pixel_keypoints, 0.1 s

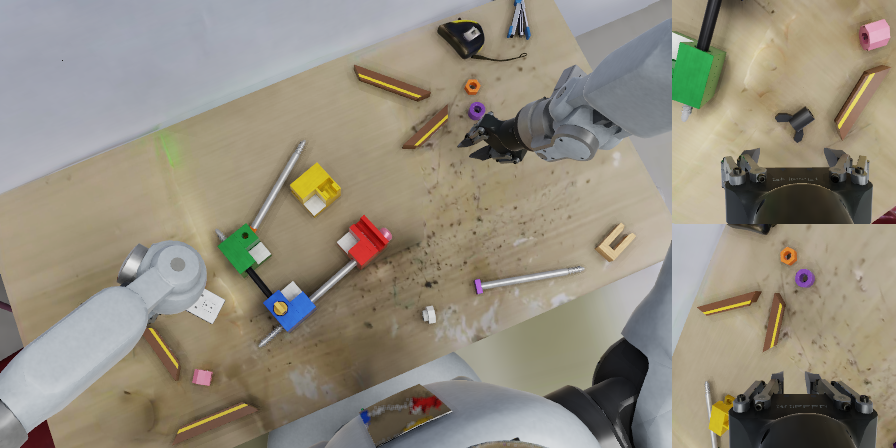R 225 -128 1156, -36 6 93, 77 58 26, 25. L -303 110 1170, -26 12 96, -44 87 -23, 79. Camera 1239, 0 -22 -98

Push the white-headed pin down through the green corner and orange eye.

R672369500620375499641401501 L319603501308629504325579497
